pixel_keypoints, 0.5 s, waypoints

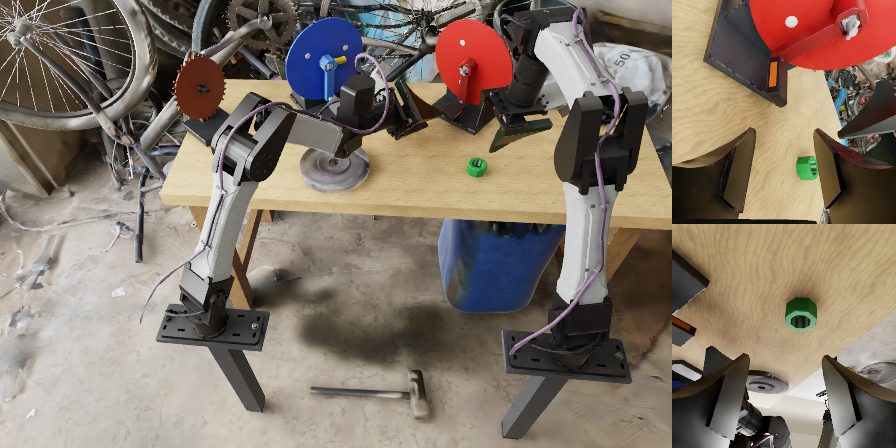R 316 -185 1014, -2 57 82, 19 81 -55, 70. L 205 -238 1102, 85 -35 40, 34 -22 -92, 56. Camera 1332, -6 -62 -78

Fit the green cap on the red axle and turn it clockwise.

R671317523637367515654413506 L557365512607330515592352509
